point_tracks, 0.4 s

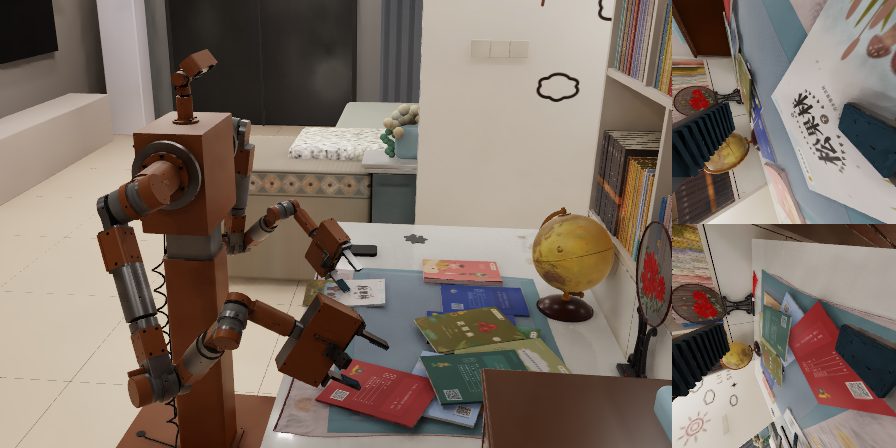R 61 268 1354, 82 45 36, -53 83 18, 88. L 42 150 1984, 59 70 -41, -34 67 66, 87. Base. Head 0 52. Camera 877, 0 -94 -34
0: (315.8, 339.3, 1.310)
1: (382.7, 341.1, 1.344)
2: (352.4, 385.7, 1.363)
10: (326.1, 247.0, 2.033)
11: (344.2, 288.9, 2.019)
12: (357.6, 265.3, 1.948)
base: (0.000, 0.000, 0.000)
head: (0.000, 0.907)

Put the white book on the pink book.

10: (318.9, 246.2, 2.041)
11: (336.9, 288.0, 2.028)
12: (350.1, 264.3, 1.956)
head: (0.000, 0.905)
